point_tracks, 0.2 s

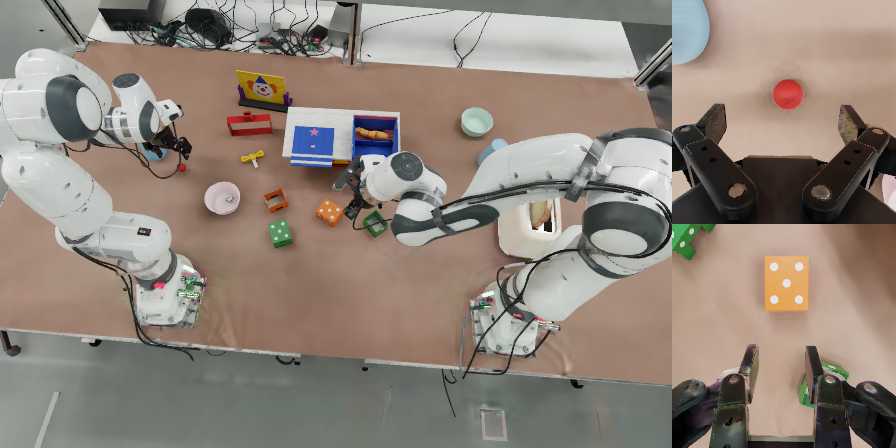R 48 -53 1130, -30 20 93, 56 -75 34, 34. L -561 -231 1310, -2 42 91, 100 7 0, 85. Camera 1190, 2 -40 -92
0: (367.1, 195.3, 1.018)
1: (347.1, 213.0, 1.121)
2: (357.0, 199.6, 1.139)
10: (161.0, 135.7, 1.202)
11: (189.7, 158.5, 1.310)
12: (159.7, 156.5, 1.311)

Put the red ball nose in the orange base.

0: (367.1, 195.3, 1.018)
1: (347.1, 212.9, 1.121)
2: (356.9, 199.7, 1.139)
10: (163.2, 138.6, 1.209)
11: (191.9, 160.7, 1.318)
12: (162.2, 158.9, 1.319)
